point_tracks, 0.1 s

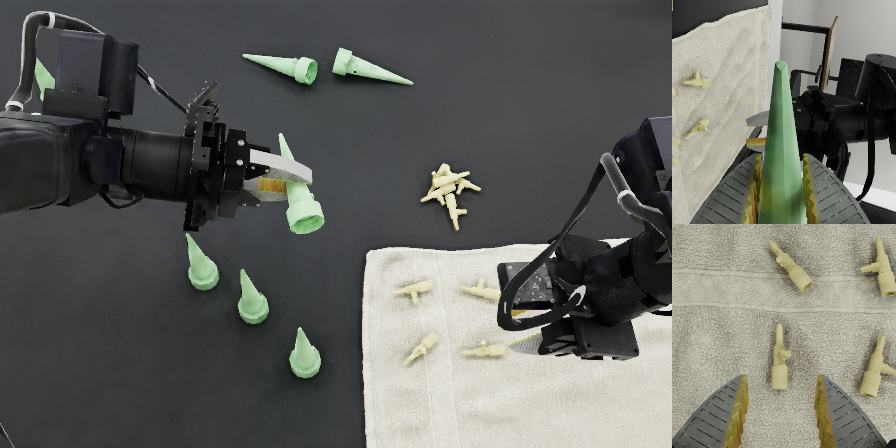R 168 94 668, -50 41 76, -8 -90 43, 27. L -37 -38 650, 97 11 21, 24 -54 -81, 17. Camera 716, -2 -48 -88
0: (625.9, 281.2, 0.576)
1: (524.8, 352.2, 0.658)
2: (515.0, 303.1, 0.677)
10: (155.6, 164.1, 0.625)
11: (298.0, 169.2, 0.635)
12: (290.1, 193.3, 0.665)

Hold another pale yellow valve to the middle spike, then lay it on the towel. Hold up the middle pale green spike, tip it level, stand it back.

0: (625.9, 281.2, 0.576)
1: (524.9, 352.8, 0.657)
2: (514.9, 302.5, 0.678)
10: (155.6, 164.1, 0.625)
11: (296.1, 174.9, 0.642)
12: (291.8, 188.1, 0.658)
